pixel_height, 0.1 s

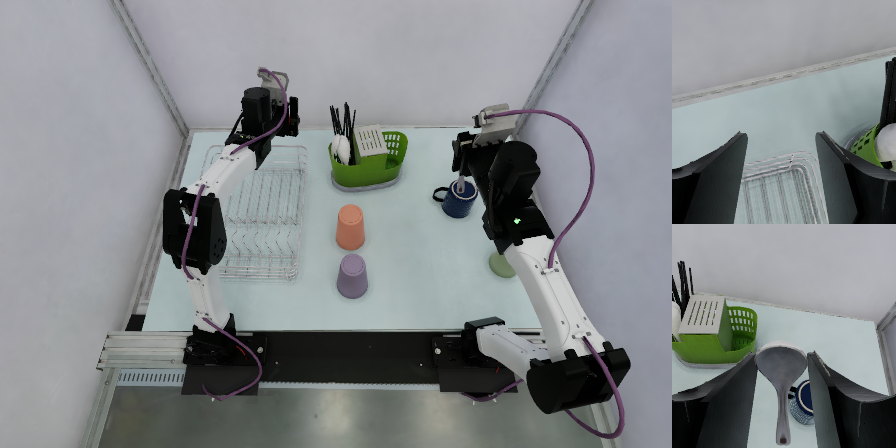R 262 596 549, -11 7 99, 99 -11 12, 39. L -152 724 765, 25 32 92, 97 -1 -26, 56. Camera 960, -2 86 50, 100 2 0

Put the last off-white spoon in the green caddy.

R436112408533495532461 L285119226500502499501
